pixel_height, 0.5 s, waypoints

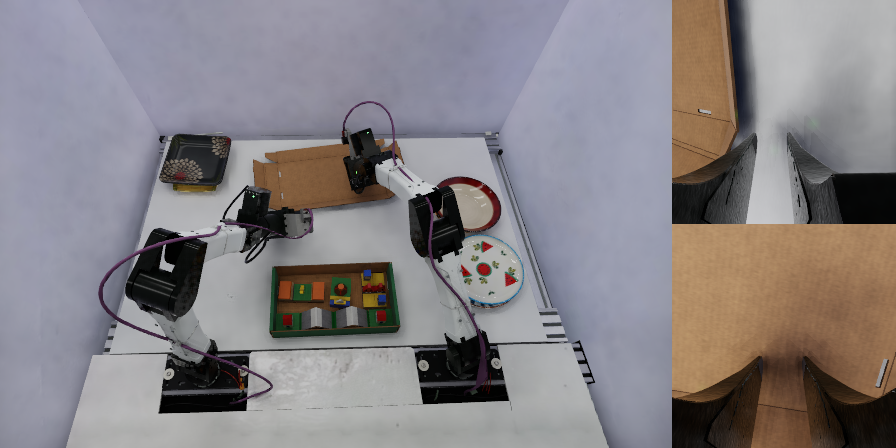R 74 933 710, -20 80 56, 94 0 33, 30. L -147 922 556, 50 69 53, 12 55 -83, 23. Camera 953, 0 86 51, 100 -1 0

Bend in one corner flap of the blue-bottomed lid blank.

R358183020500500500499 L287212058523502498501
